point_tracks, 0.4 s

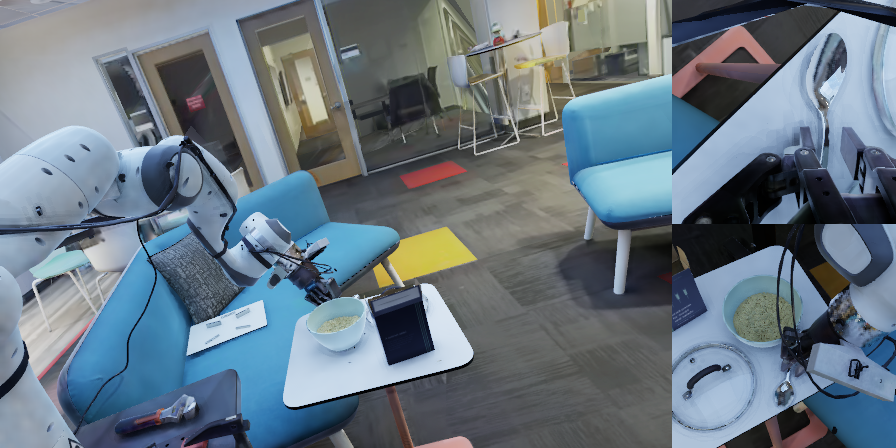R 10 233 1129, 71 70 10, 52 -43 -74, 23. Camera 601, -28 -90 -32
0: (308.4, 279.0, 1.117)
1: (335.7, 311.2, 1.145)
2: (344.0, 306.9, 1.113)

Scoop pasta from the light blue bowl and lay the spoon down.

0: (309.1, 279.3, 1.115)
1: (336.2, 311.4, 1.144)
2: (344.6, 307.4, 1.112)
